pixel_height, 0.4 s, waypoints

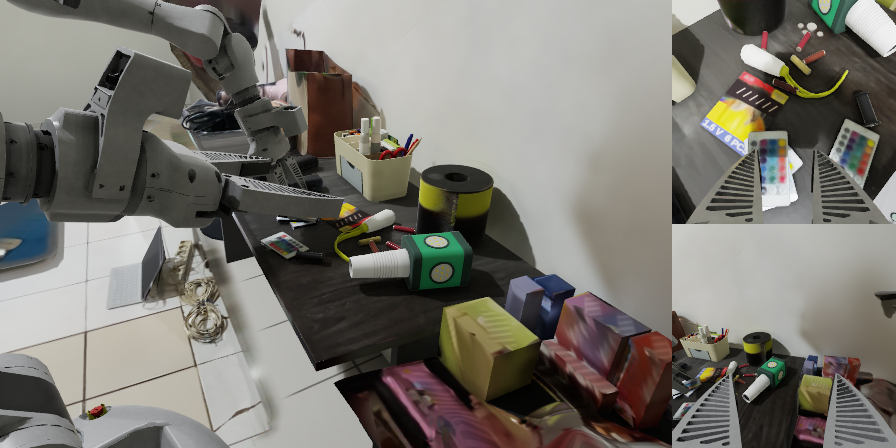R -44 211 474, 72 34 61, 64 2 -77, 119. L -83 466 938, 38 91 -13, -33 0 -94, 66. Camera 514, 0 48 88, 100 0 0

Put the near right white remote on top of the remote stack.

L287223043498543496501
